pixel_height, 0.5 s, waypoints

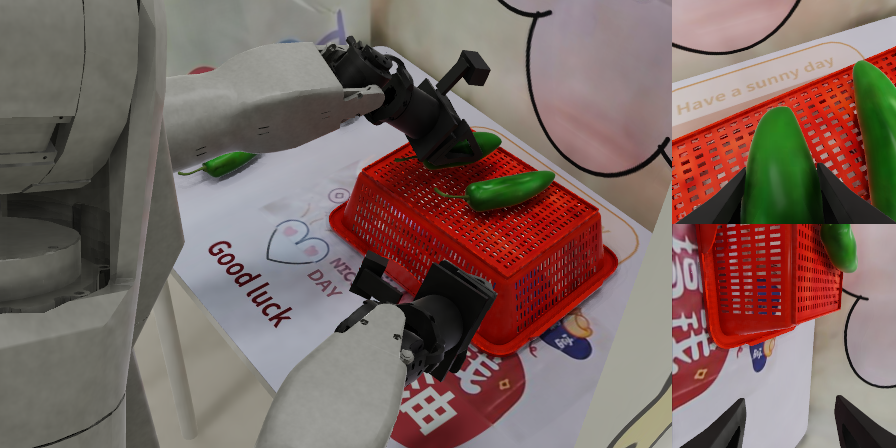R 148 714 606, 52 51 68, 39 -85 34, 53. L 176 729 899, 72 66 20, 28 -1 -96, 40. Base. Head 0 62. Camera 870, 0 70 72, 100 0 0

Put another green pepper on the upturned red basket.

R472306156501499499501 L465154125499500504515 B500500500 E500500
